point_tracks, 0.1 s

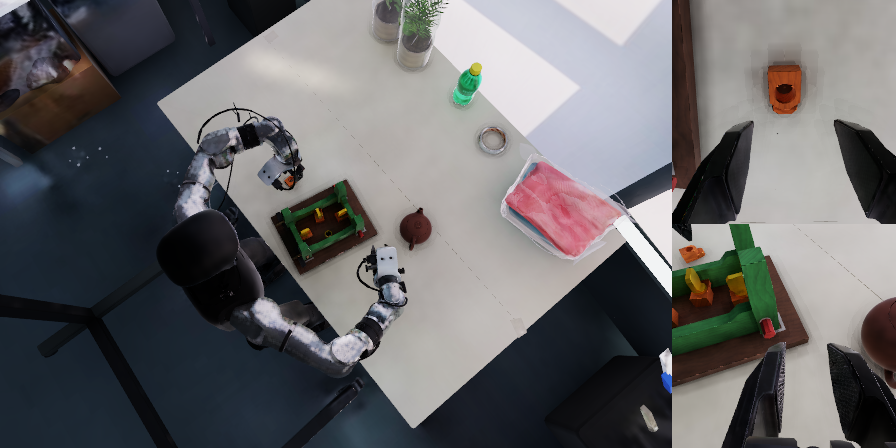R 112 65 1179, -10 -70 71, 99 -12 3, 27. L -127 -147 1287, 0 27 96, -65 -73 20, 53. Camera 1257, -1 -26 -97
0: (388.2, 286.2, 1.095)
1: (370.5, 250.2, 1.179)
2: (388.6, 247.9, 1.180)
10: (286.5, 154.0, 1.172)
11: (282.7, 162.4, 1.295)
12: (299.2, 180.9, 1.280)

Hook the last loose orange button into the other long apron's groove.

10: (286.8, 154.5, 1.171)
11: (283.0, 162.8, 1.294)
12: (299.6, 181.4, 1.279)
